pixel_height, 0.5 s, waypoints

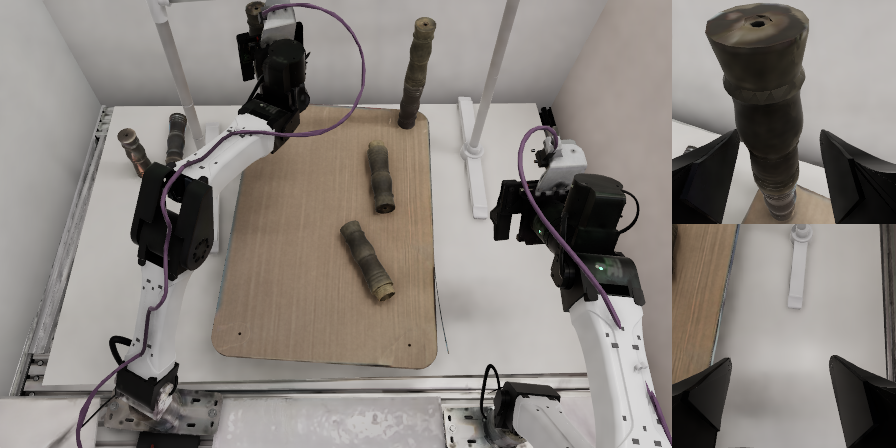R 313 705 432, -8 51 86, 100 1 9, 80. L -129 670 776, -34 1 94, 94 1 34, 65. Camera 961, 1 87 50, 100 -1 0

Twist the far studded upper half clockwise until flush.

R520210256500500500501 L263047290500500500486
